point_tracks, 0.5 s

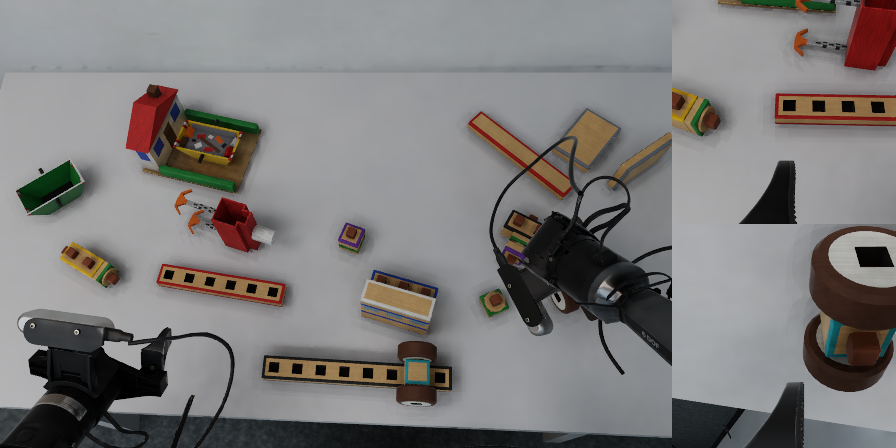R 335 64 795, 51 17 84, -37 -84 39, 69. L -239 128 701, 16 -41 90, 98 14 -11, 77. Camera 849, -6 -41 -91
0: (574.2, 262.3, 0.694)
1: (608.7, 303.1, 0.777)
2: (572.6, 243.7, 0.812)
10: (73.5, 404.1, 0.594)
11: (169.9, 340.7, 0.696)
12: (90.8, 327.1, 0.707)

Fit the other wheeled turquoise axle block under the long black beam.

0: (578.1, 265.7, 0.708)
1: (612.4, 306.1, 0.791)
2: (577.1, 247.6, 0.826)
10: (73.5, 404.0, 0.594)
11: (170.1, 340.7, 0.696)
12: (90.7, 327.0, 0.707)
